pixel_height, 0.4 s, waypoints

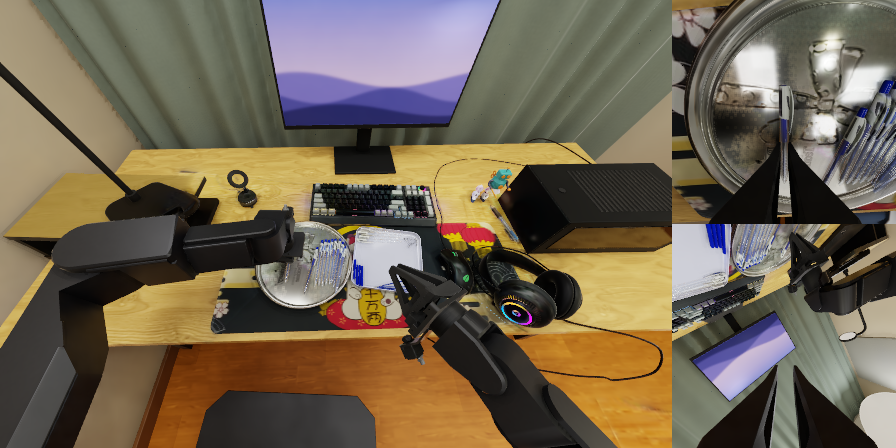R 106 377 171, -57 14 81, -74 -51 -44, 17. L -126 574 296, 1 100 2, 100 -1 -4, 7. Base. Camera 594, 0 81 58, 100 0 0

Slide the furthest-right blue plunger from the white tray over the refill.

R399272218500500500501 L289259019500500501512 B500500501
